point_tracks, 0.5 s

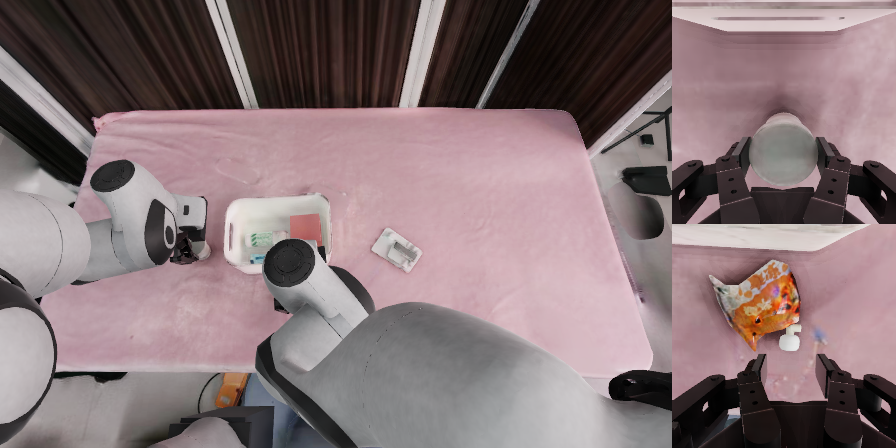R -50 177 765, 3 39 92, 99 -13 2, 42. L -344 51 866, 3 39 92, 8 92 -39, 53. Camera 862, -3 -39 -92
0: (306.4, 295.1, 0.654)
1: (298.0, 308.9, 0.764)
2: (327.0, 304.8, 0.765)
10: (171.6, 225.8, 0.756)
11: (192.7, 259.5, 0.852)
12: (195.1, 231.0, 0.881)

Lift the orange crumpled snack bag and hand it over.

0: (306.4, 295.2, 0.654)
1: (297.9, 308.9, 0.764)
2: (327.0, 304.8, 0.765)
10: (166.0, 220.5, 0.733)
11: (189.1, 247.6, 0.836)
12: (190.3, 234.3, 0.849)
